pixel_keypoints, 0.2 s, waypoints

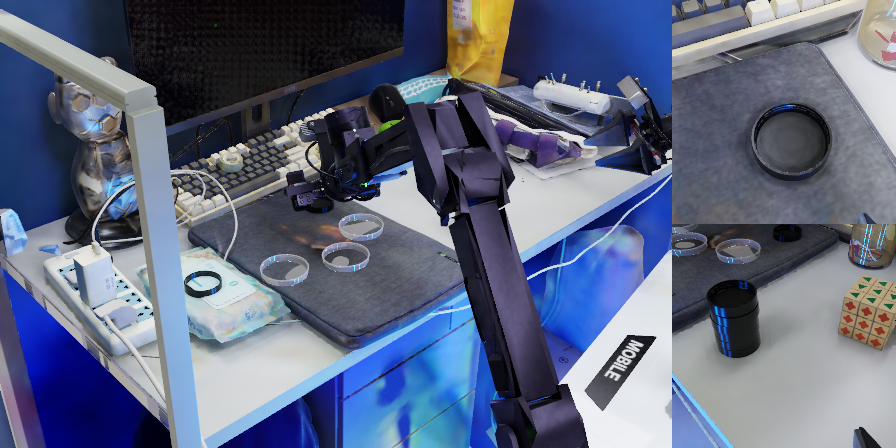R 423 -115 1352, -95 27 17, 2 -49 87, 72. L -18 -54 1340, -29 11 95, 93 -19 30, 72. Camera 725, 0 -86 -51

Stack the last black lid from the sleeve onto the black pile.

R834361500767413498752376501 L515431502520442502464457501
